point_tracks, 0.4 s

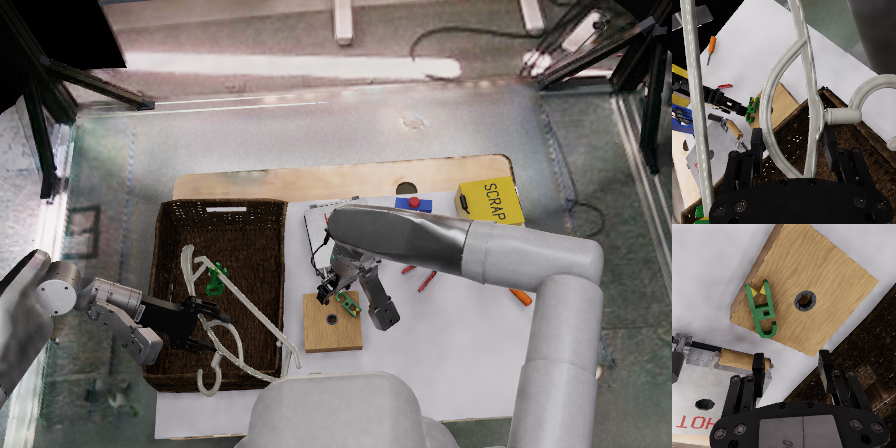R 1 130 1175, -13 47 88, -77 51 -38, 46. L -205 182 1021, 85 34 39, -43 88 17, 48. Camera 1238, -2 -41 -91
0: (344.9, 265.9, 1.070)
1: (349.2, 281.8, 1.187)
2: (323.2, 300.3, 1.162)
10: (145.1, 311.3, 0.974)
11: (206.6, 348.6, 1.027)
12: (222.6, 314.2, 1.015)

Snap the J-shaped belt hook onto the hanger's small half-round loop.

0: (345.8, 271.9, 1.083)
1: (354.3, 284.1, 1.201)
2: (329.9, 305.0, 1.180)
10: (145.0, 311.4, 0.974)
11: (211.1, 339.0, 1.024)
12: (217.9, 324.4, 1.019)
